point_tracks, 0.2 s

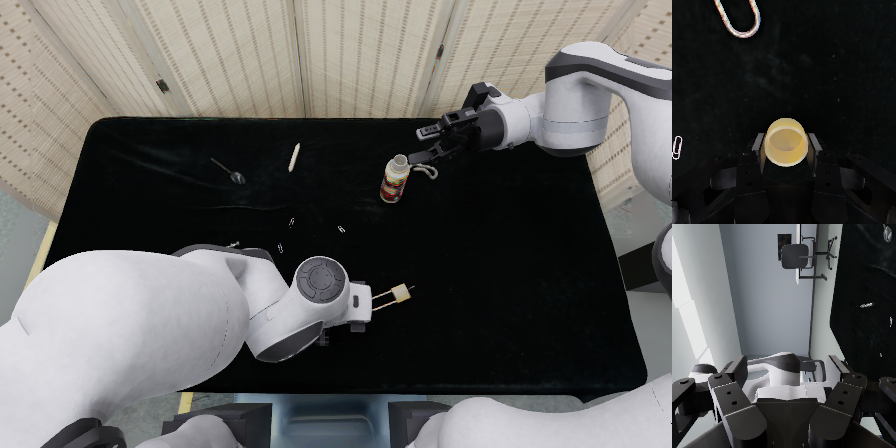R 157 -146 685, -96 27 -11, 0 40 92, 70. L -26 209 805, -2 40 92, -3 92 -40, 36. Camera 852, -1 -40 -92
0: (476.5, 132.4, 0.699)
1: (424.0, 132.3, 0.644)
2: (414.2, 160.7, 0.726)
10: (323.4, 307.4, 0.695)
11: (323.8, 330.5, 0.794)
12: (324.9, 305.0, 0.816)

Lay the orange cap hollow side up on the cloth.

0: (476.5, 132.7, 0.699)
1: (423.9, 132.4, 0.645)
2: (414.1, 160.8, 0.727)
10: (326.3, 305.0, 0.700)
11: (327.7, 320.0, 0.806)
12: (327.9, 310.9, 0.814)
